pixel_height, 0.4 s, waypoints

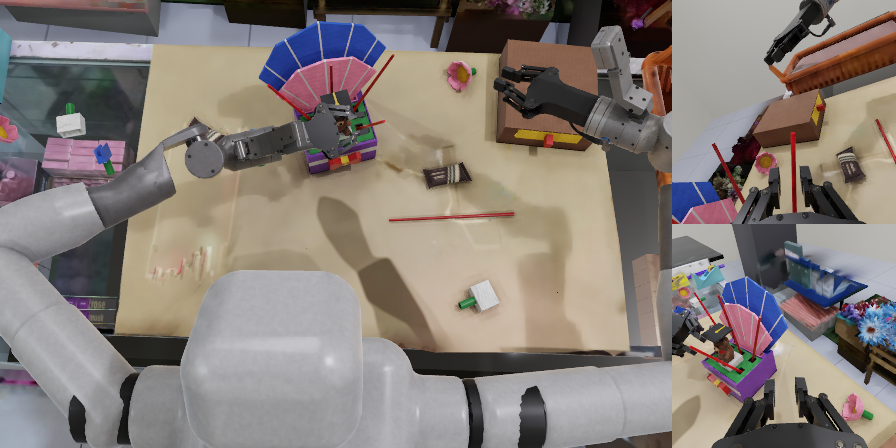R 253 783 484, -81 23 54, 57 9 82, 19. L 35 845 442, 96 8 28, 23 40 -89, 20. Camera 1040, -1 95 31, 100 1 0

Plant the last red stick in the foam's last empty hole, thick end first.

R505079257500500500501 L332114225500500500501
